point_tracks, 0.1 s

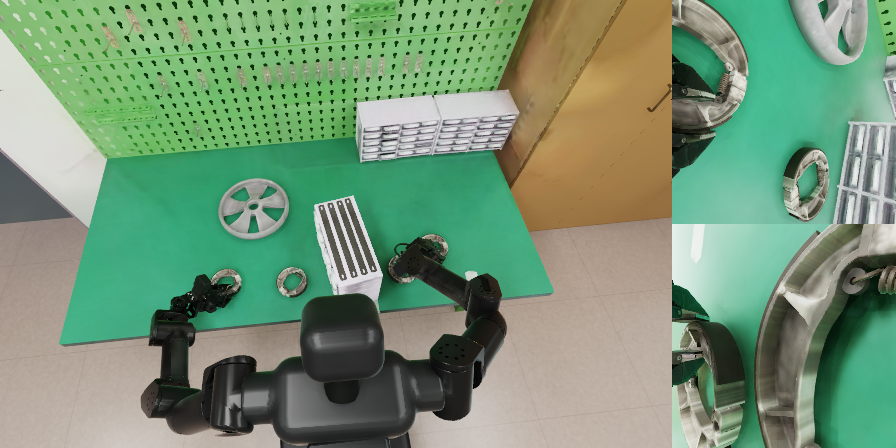R 401 120 1490, 62 13 78, -43 -77 48, 24. L -388 249 1433, 63 -16 76, 65 64 -40, 27. Camera 1371, -2 -52 -85
0: (426.5, 252.8, 1.397)
1: (443.3, 259.9, 1.479)
2: (436.8, 250.6, 1.501)
10: (202.4, 301.2, 1.342)
11: (234.8, 295.6, 1.424)
12: (227.9, 286.6, 1.442)

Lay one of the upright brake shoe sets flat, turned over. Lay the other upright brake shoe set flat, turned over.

0: (426.4, 253.0, 1.399)
1: (441.5, 257.5, 1.487)
2: (438.5, 253.2, 1.496)
10: (202.6, 301.2, 1.343)
11: (233.0, 292.9, 1.430)
12: (230.0, 289.1, 1.438)
